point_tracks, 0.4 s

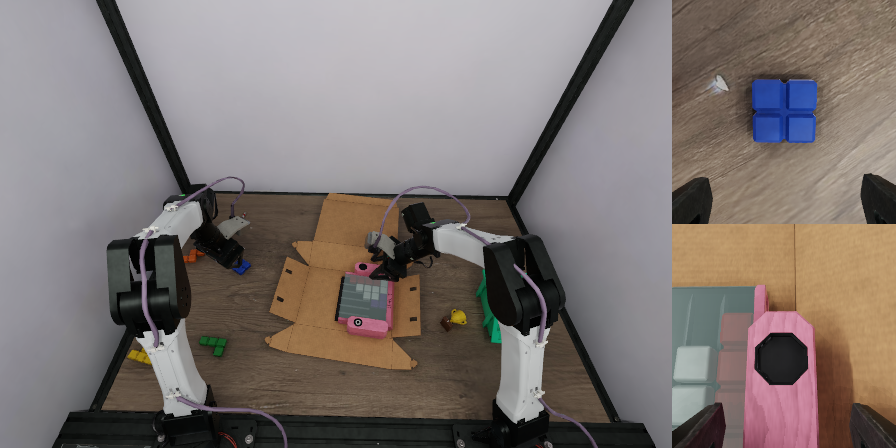R 107 121 917, -67 42 61, 15 -73 67, 55. L -294 93 900, 13 52 84, 83 40 -38, 67. Camera 804, 1 -68 -73
0: (408.9, 251.4, 0.843)
1: (373.5, 278.7, 0.892)
2: (375.3, 256.7, 0.942)
10: (209.0, 236.8, 0.798)
11: (240.4, 265.2, 0.883)
12: (217.9, 251.2, 0.916)

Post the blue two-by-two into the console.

0: (423.7, 246.2, 0.818)
1: (387.9, 276.4, 0.866)
2: (389.1, 254.0, 0.918)
10: (215.1, 244.7, 0.831)
11: (244.8, 271.7, 0.915)
12: (223.1, 257.6, 0.949)
